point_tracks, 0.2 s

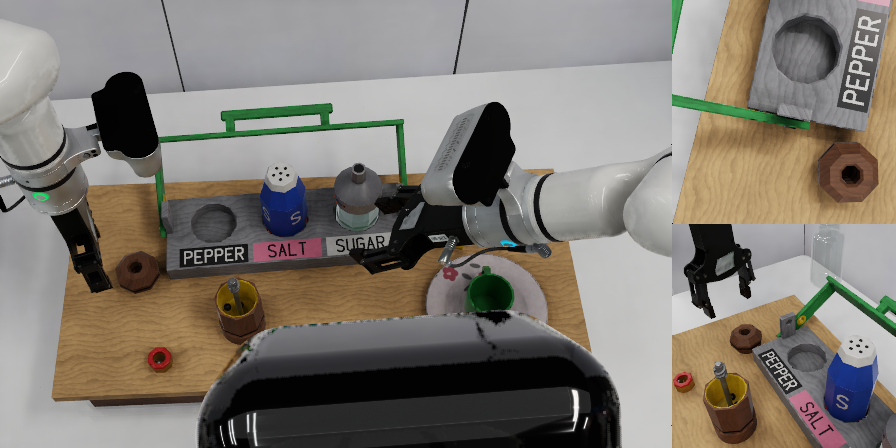R 43 6 856, -65 9 76, 42 -79 45, 60. L -259 34 897, 1 49 87, 33 82 -46, 60. Camera 971, 0 -50 -87
0: (468.2, 218.5, 0.765)
1: (362.6, 261.5, 0.838)
2: (393.3, 199.6, 0.874)
10: (61.7, 197.7, 0.793)
11: (101.8, 287.6, 0.879)
12: (87.0, 225.0, 0.916)

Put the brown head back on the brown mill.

0: (440.0, 280.4, 0.785)
1: (325.1, 311.6, 0.840)
2: (352.6, 246.0, 0.878)
10: (61.7, 197.8, 0.793)
11: (101.8, 288.0, 0.878)
12: (86.9, 224.8, 0.916)
